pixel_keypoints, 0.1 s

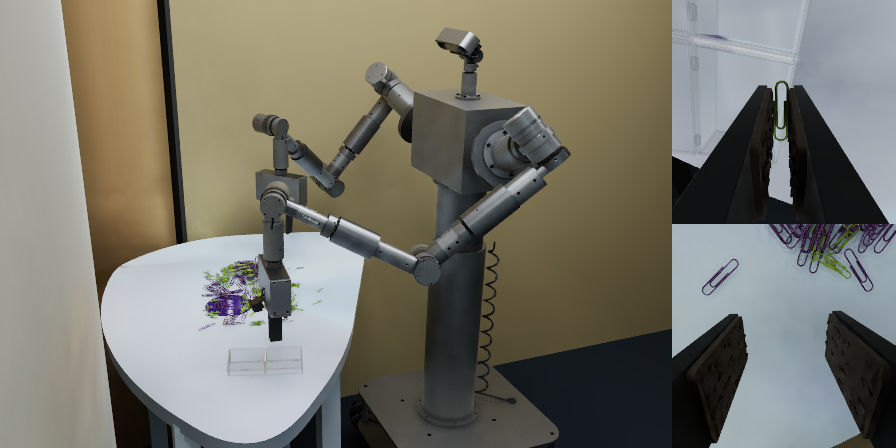R -157 10 2104, -1 94 34, -87 -18 47, 39. L -133 240 1581, -1 94 35, -26 -34 90, 6. Camera 839, 0 -94 -34

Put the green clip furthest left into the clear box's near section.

R446446500456508499437502501 L444594491445666489445673492
